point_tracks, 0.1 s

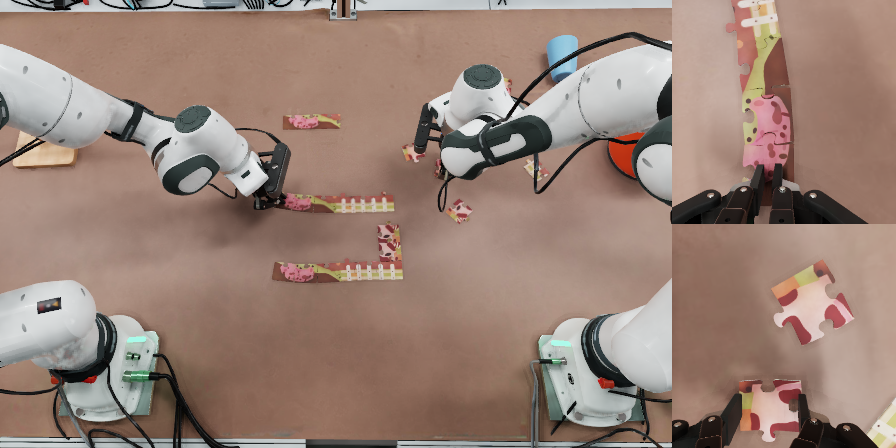R 282 -147 1147, 2 36 93, 25 -91 34, 51. L -141 -64 1119, 37 38 85, -19 92 -33, 12. Camera 1038, -2 -35 -94
0: (454.7, 143.0, 1.035)
1: (442.0, 179.4, 1.135)
2: (446.5, 155.8, 1.160)
10: (255.6, 176.3, 1.018)
11: (279.1, 204.4, 1.114)
12: (282.0, 193.0, 1.124)

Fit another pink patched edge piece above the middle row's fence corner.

0: (449.3, 140.1, 1.012)
1: (439.5, 175.7, 1.113)
2: (438.2, 155.0, 1.134)
10: (254.7, 178.1, 1.019)
11: (278.1, 206.3, 1.115)
12: (281.0, 194.9, 1.126)
